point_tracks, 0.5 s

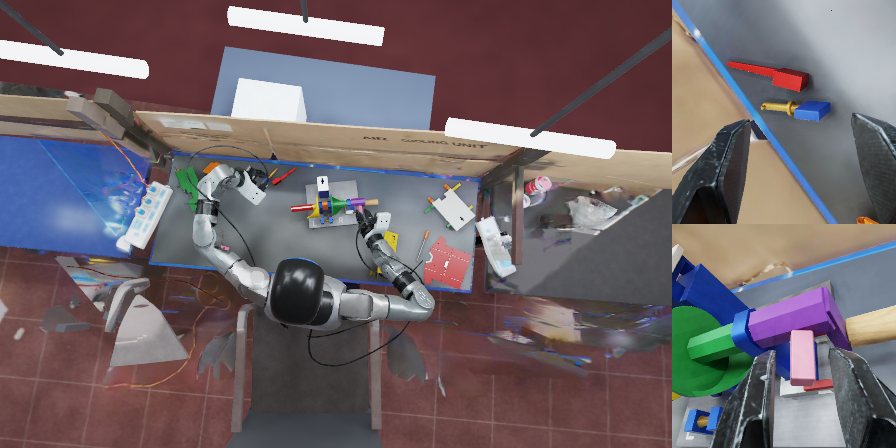R 84 -41 1211, -35 -79 51, 85 -4 52, 25. L -246 -136 1193, 41 -1 91, -65 70 30, 50. Camera 1270, 0 -15 -99
0: (376.3, 241.2, 1.150)
1: (355.9, 211.9, 1.199)
2: (367.0, 211.5, 1.223)
10: (236.0, 178.5, 1.084)
11: (254.1, 189.9, 1.204)
12: (266.7, 174.3, 1.183)

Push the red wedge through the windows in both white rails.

0: (379.1, 247.4, 1.138)
1: (358.1, 217.6, 1.187)
2: (369.9, 217.1, 1.212)
10: (251.4, 171.9, 1.105)
11: (259.5, 185.0, 1.228)
12: (274.9, 170.9, 1.218)
